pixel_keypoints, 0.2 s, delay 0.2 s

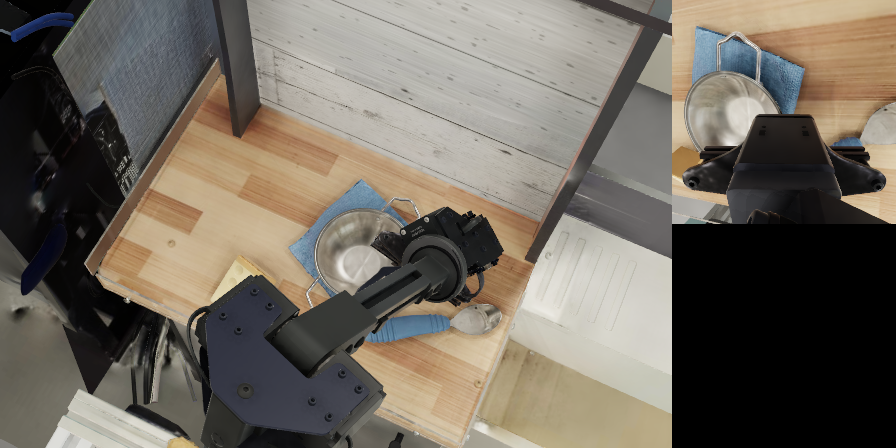R 65 51 873, -28 22 93, 81 58 10, 5. Camera 853, 0 -40 -92

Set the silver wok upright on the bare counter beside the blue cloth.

R625523462563555467579574466
